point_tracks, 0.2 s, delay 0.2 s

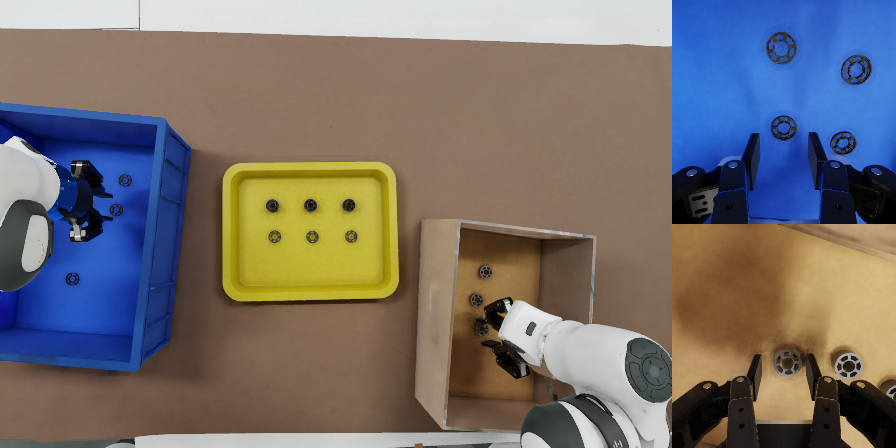R 289 207 832, -22 11 97, -21 -98 6, 43. L -429 -31 803, -4 9 100, -3 -100 8, 40. Camera 862, 4 -8 -100
0: (526.3, 340.6, 0.716)
1: (489.6, 347.6, 0.830)
2: (482.0, 314.9, 0.834)
10: (67.8, 197.8, 0.683)
11: (105.5, 191.2, 0.805)
12: (104.9, 223.3, 0.800)

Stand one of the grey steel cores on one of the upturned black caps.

0: (525.0, 338.3, 0.718)
1: (488.6, 346.0, 0.832)
2: (481.1, 313.5, 0.837)
10: (67.8, 197.7, 0.683)
11: (105.5, 191.3, 0.805)
12: (105.0, 223.1, 0.800)
